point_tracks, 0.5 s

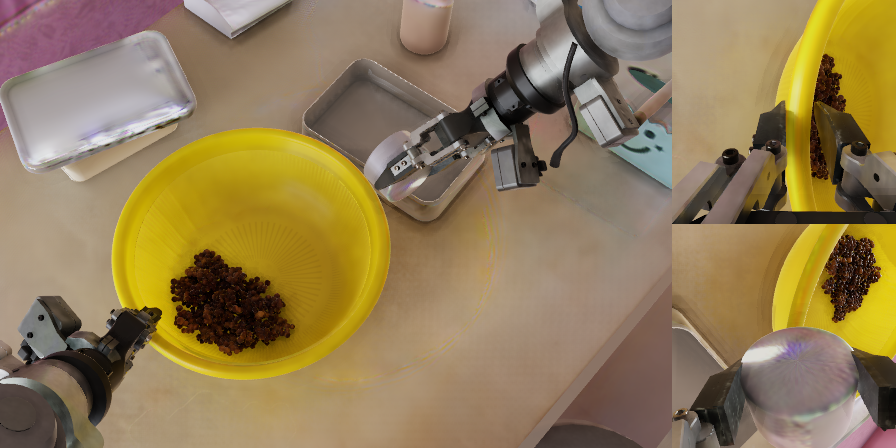R 69 -48 839, -63 46 63, -64 17 -75, 64. L -192 100 813, 13 -19 97, 57 -78 -23, 20. Camera 853, 0 -47 -88
0: (485.1, 117.9, 0.763)
1: (422.9, 174.4, 0.870)
2: (377.4, 184.1, 0.807)
10: (101.9, 363.6, 0.696)
11: (160.5, 306.3, 0.808)
12: (140.4, 335.6, 0.818)

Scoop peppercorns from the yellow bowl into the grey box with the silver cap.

0: (448.4, 92.5, 0.747)
1: (383.1, 153.5, 0.843)
2: (366.5, 172.1, 0.811)
10: (102.0, 363.2, 0.696)
11: (155.6, 313.3, 0.811)
12: (145.5, 328.0, 0.815)
